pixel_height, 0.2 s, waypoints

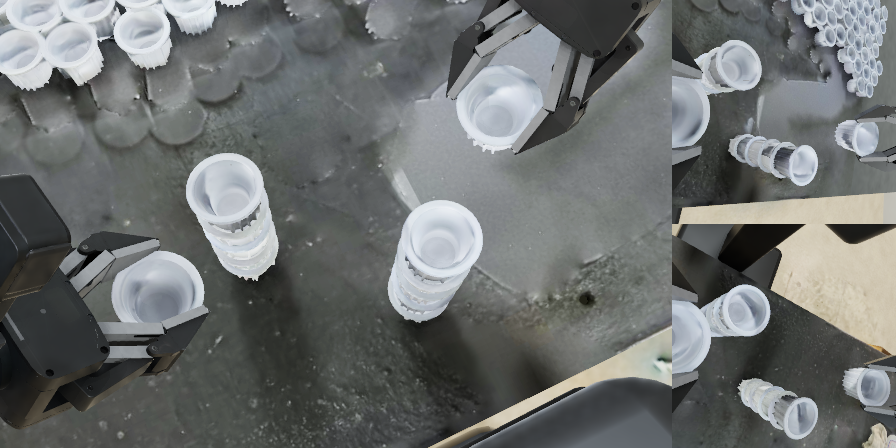R 112 486 243, -43 79 -44, -72 0 70, 52. L -114 496 116, 59 68 44, 61 -2 -79, 51. Camera 753, 0 95 31, 100 0 0

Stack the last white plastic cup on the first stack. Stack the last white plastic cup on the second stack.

R505102279503497498493 L155278272500501503494
